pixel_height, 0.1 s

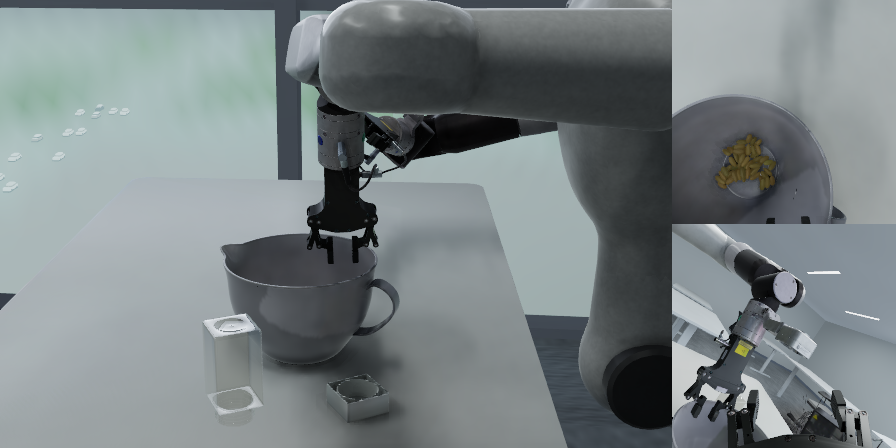R 30 279 1301, -35 -32 -88, -68 -56 48, 68. L 9 412 1123, 2 97 25, 100 -3 4, 24. Camera 568, 0 32 95, 100 0 0

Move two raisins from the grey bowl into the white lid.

R357122289500500500501 L337254150500484500513
